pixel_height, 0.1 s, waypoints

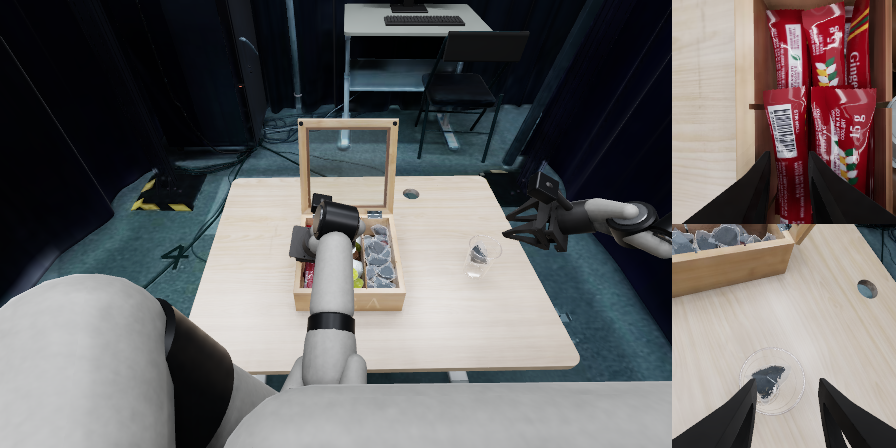R 347 480 460, -63 64 44, 40 -22 89, 39. L -59 586 478, -19 87 45, 98 22 -1, 24. Base. Camera 653, 0 72 70, 100 0 0

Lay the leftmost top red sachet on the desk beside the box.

R511226173500498500501 L311251072501500500499 B500500500
